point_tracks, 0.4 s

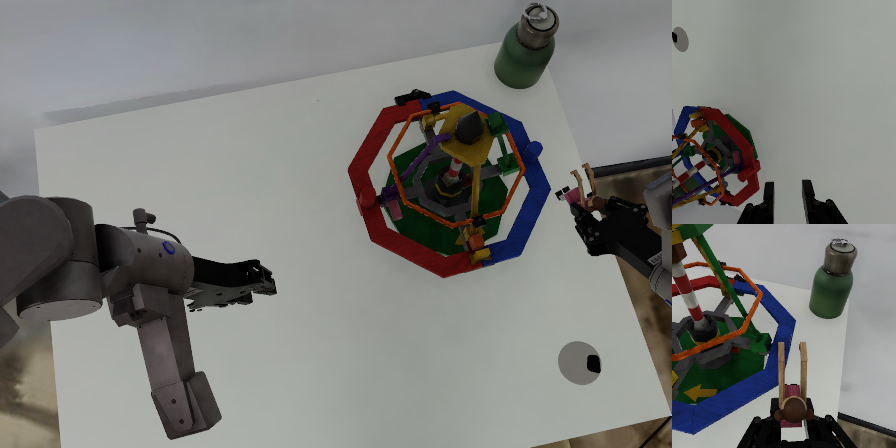R 332 -24 909, -42 -54 73, 87 -48 14, 20. L -88 73 752, 46 19 87, -86 34 38, 25. Camera 960, 0 -31 -95
0: (655.1, 258.2, 0.822)
1: (574.1, 213.3, 0.907)
2: (598.5, 199.0, 0.912)
10: (184.4, 277.1, 0.648)
11: (238.7, 297.2, 0.760)
12: (272.3, 284.7, 0.743)

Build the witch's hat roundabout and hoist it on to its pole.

0: (651.8, 219.0, 0.783)
1: (557.8, 203.7, 0.872)
2: (566.0, 192.0, 0.877)
10: (184.4, 277.0, 0.648)
11: (238.3, 297.3, 0.760)
12: (272.7, 284.5, 0.743)
